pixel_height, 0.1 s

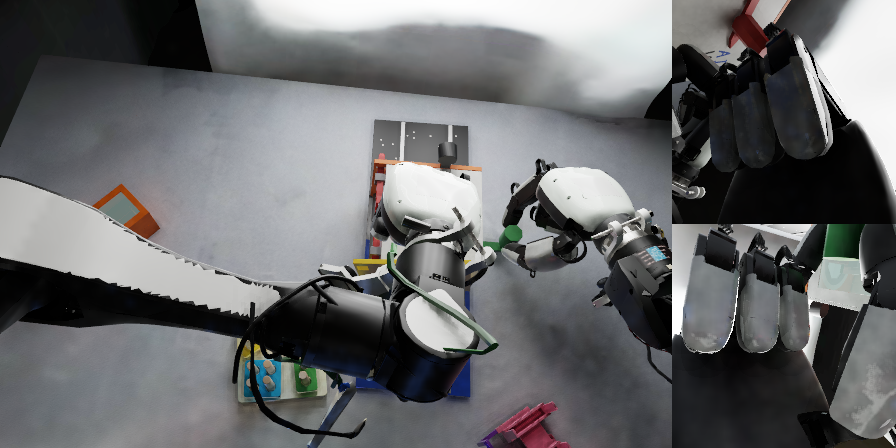R 224 680 288, -86 50 7, -8 0 -100, 21, tips 46 95 67, 50 47 71, 28 75 5, 41 72 -10, 52 72 -28. L 101 599 225, 48 88 -4, 8 0 100, 19, tips 35 -95 73, 37 -49 73, 22 -73 10, 36 -72 -4, 50 -71 -18. Camera 731, 0 91 41, 100 0 0

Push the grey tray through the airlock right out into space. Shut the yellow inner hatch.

R511236051500500500479t500500500i500500500 L435264127499501499481t500501500i500500500
